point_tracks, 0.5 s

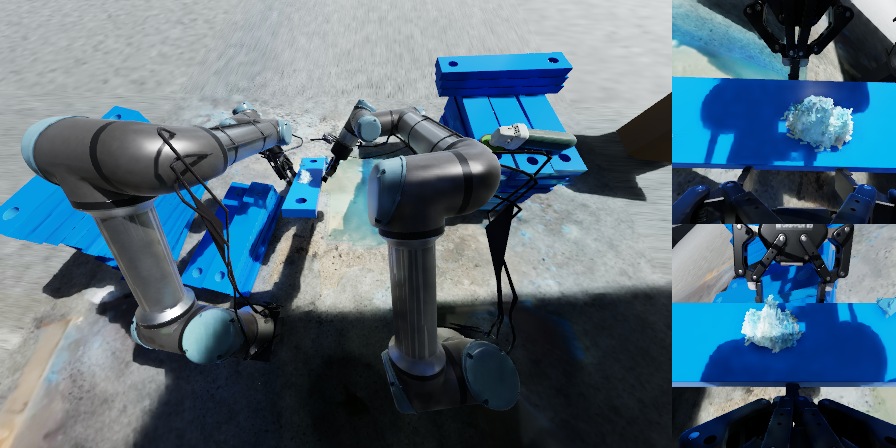R -47 -192 877, -50 70 52, 2 -59 81, 0. L -181 -185 887, 49 72 50, -2 58 -82, 88. Camera 940, -5 -41 -91
0: (339.1, 154.5, 0.815)
1: (324.7, 180.0, 0.869)
2: (325.1, 178.1, 0.885)
10: (276.5, 156.6, 0.827)
11: (291.6, 186.4, 0.843)
12: (296.2, 176.2, 0.931)

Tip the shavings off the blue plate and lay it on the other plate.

0: (338.4, 150.9, 0.821)
1: (323.7, 176.8, 0.866)
2: (324.0, 175.4, 0.883)
10: (277.1, 152.4, 0.834)
11: (291.6, 181.7, 0.837)
12: (296.6, 174.3, 0.931)
